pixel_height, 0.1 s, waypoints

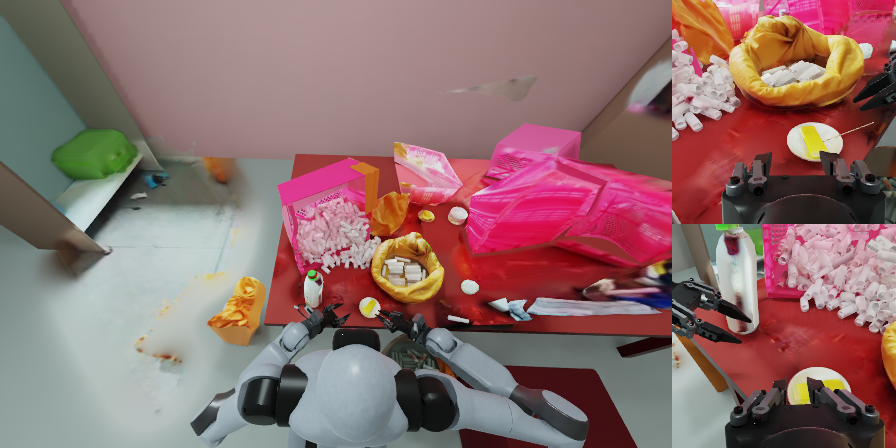R 213 1176 425, -63 53 56, 69 6 72, 23. L 69 1180 444, 68 51 53, 62 -1 -78, 55. Camera 1294, 2 78 62, 100 -2 0

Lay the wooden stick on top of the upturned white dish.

R388318096491496494499 L354311083501501500499
